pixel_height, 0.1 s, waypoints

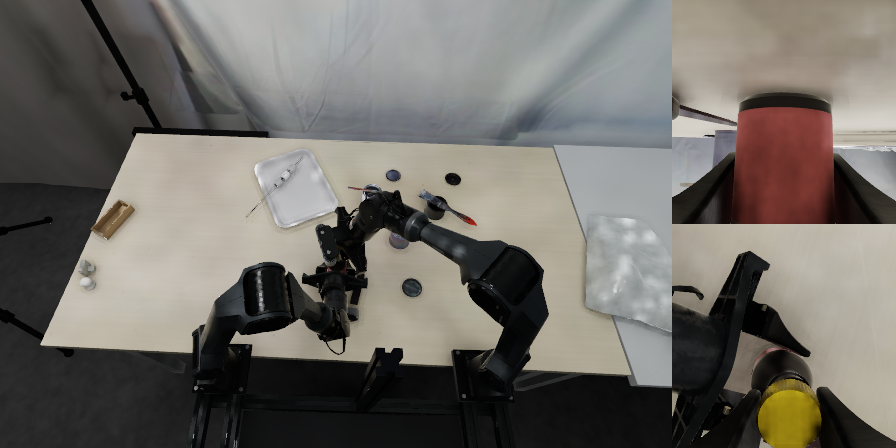R 7 792 398, -33 94 4, -29 -14 95, 30. L 2 890 406, 8 52 85, -100 1 9, 49. Camera 931, 0 86 52, 100 0 0

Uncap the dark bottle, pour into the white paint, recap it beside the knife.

R337252129495500495470 L337265041499499501457
